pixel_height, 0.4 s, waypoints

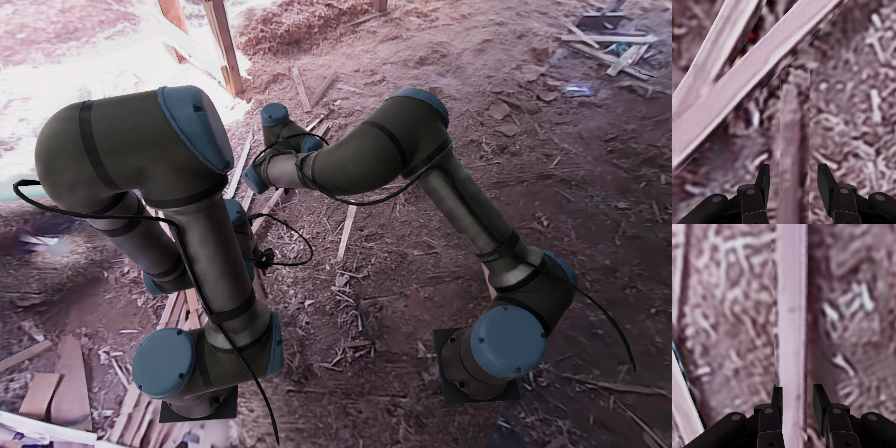R -196 1075 757, -4 99 -9, 92 0 -40, 29. L -247 1045 441, 2 100 -3, 92 -1 38, 45. Camera 1114, -1 87 50, 100 2 0

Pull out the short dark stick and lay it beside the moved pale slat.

R282189039500500500472 L256275062500500500499
